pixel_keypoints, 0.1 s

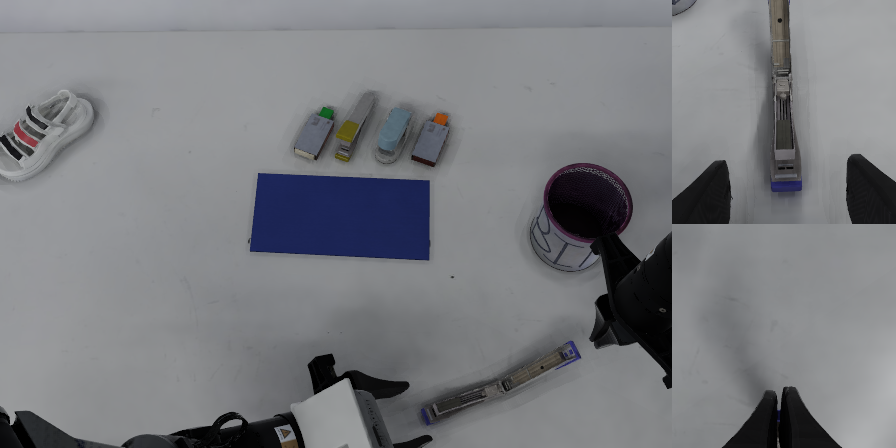R 259 107 819, -16 49 86, 34 85 -41, 0. L 65 186 821, 84 -8 54, 34 85 -40, 48. Camera 868, 0 -44 -90

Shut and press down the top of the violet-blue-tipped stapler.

R829588502763652502772680502 L460828500579835501555742499
